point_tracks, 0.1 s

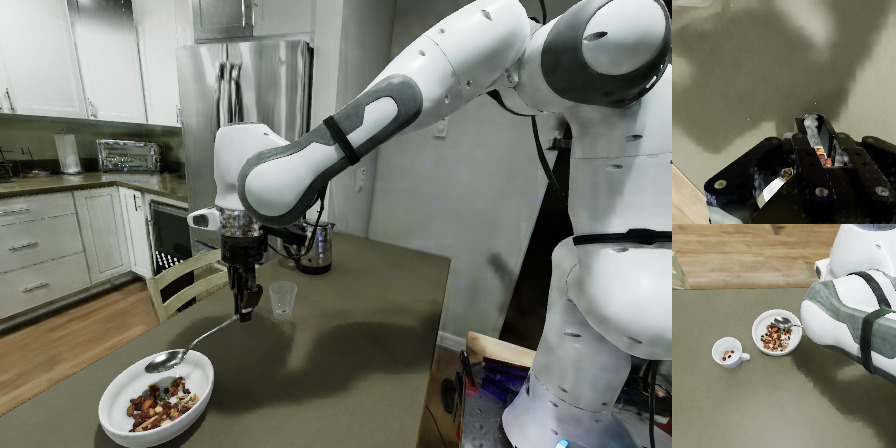R -181 172 544, -9 95 30, 57 30 -76, 19. Camera 497, 8 -95 -31
0: (242.6, 255.9, 0.507)
1: (239.9, 306.9, 0.559)
2: (246.5, 317.9, 0.529)

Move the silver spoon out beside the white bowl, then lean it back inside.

0: (266.7, 246.4, 0.536)
1: (264.7, 298.1, 0.581)
2: (268.4, 303.0, 0.565)
